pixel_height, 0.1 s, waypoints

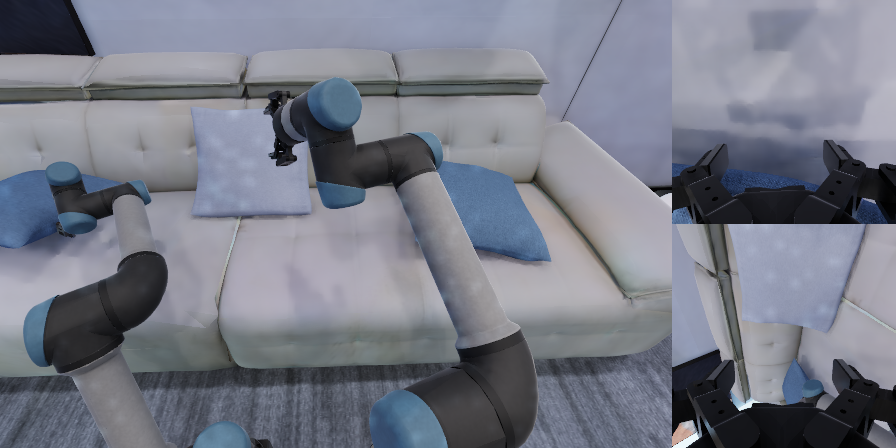R -144 358 671, -51 53 68, 9 82 -57, 85. L -858 768 812, -41 88 23, -28 12 -95, 84. Camera 850, 0 69 73, 100 0 0

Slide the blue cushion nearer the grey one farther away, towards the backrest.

R271134492500500500501 L075224081500500500501
